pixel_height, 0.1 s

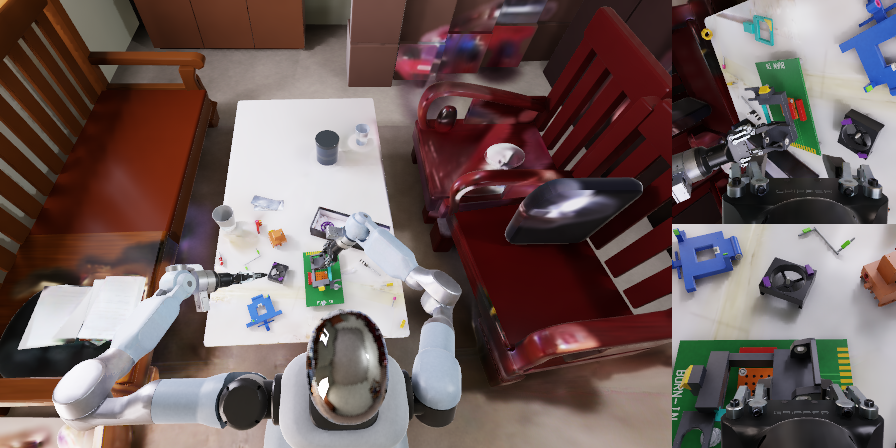R -38 1309 638, -47 88 -5, -10 1 99, 46. L -249 1172 516, 71 60 38, -69 69 19, 62. Camera 1383, 2 85 53, 100 -2 0

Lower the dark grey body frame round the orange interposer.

R320262072500499499455 L260276210500500500501
